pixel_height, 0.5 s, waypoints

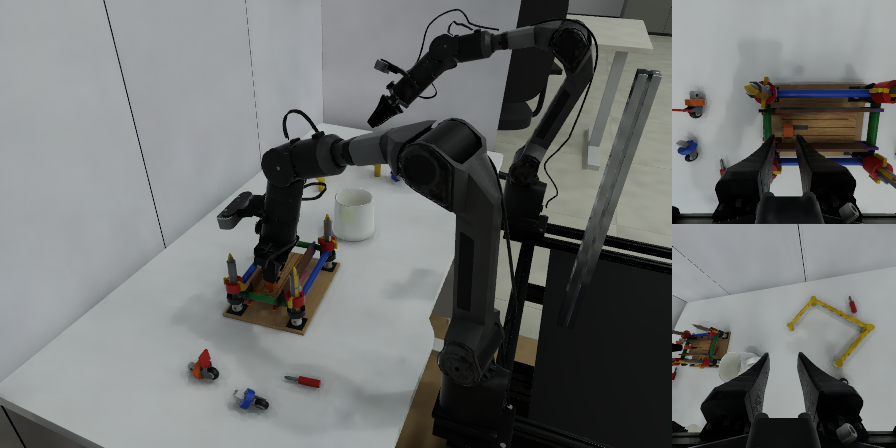R 93 452 1142, -69 72 -6, 26 32 91, 35. L -109 549 699, -17 98 5, 31 0 95, 26. Camera 643, 0 55 84, 100 0 0

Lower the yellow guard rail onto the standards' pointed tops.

R379122161467527498496 L273269093500500500501
